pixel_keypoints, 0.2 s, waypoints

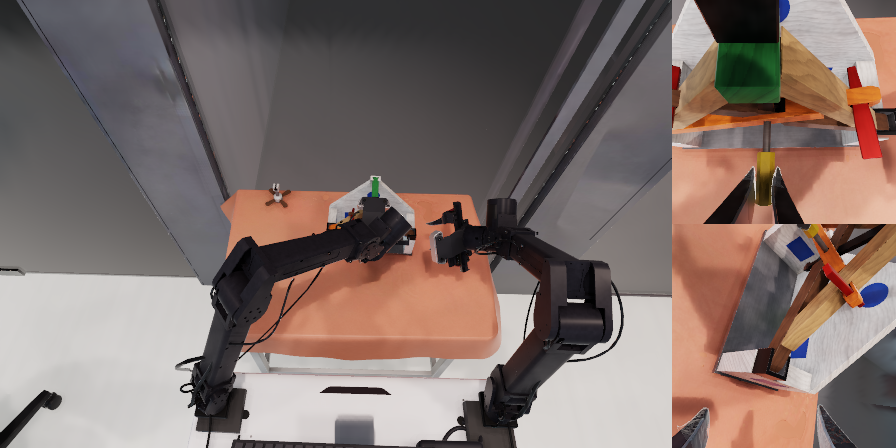R 249 30 1022, -65 -3 76, -15 -97 -16, 60. L 89 32 1008, 8 -9 99, 99 7 -7, 10. Camera 991, 0 -57 -82

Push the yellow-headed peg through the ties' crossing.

R641522500600542500596493499 L536525503539516503531515502
